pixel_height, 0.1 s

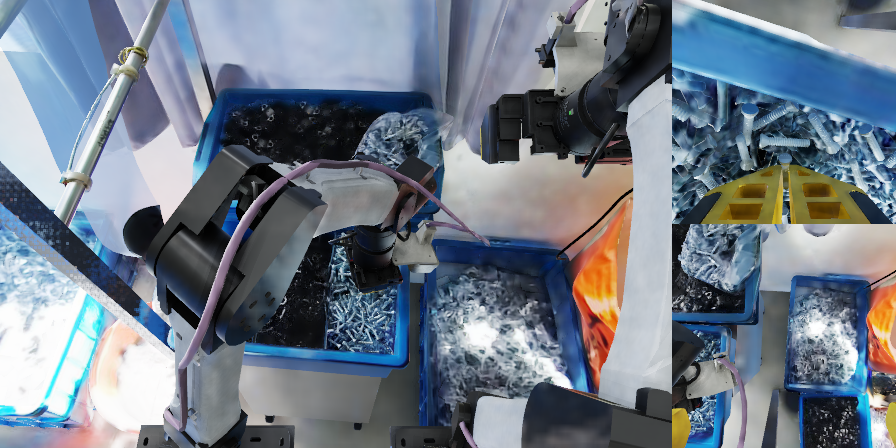R 230 386 358, 2 88 48, 100 -2 0, 94. L 54 682 342, 0 100 1, 23 1 -97, 3. Camera 710, 0 83 55, 100 0 0

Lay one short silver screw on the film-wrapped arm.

R545146324 L369274048500500501497
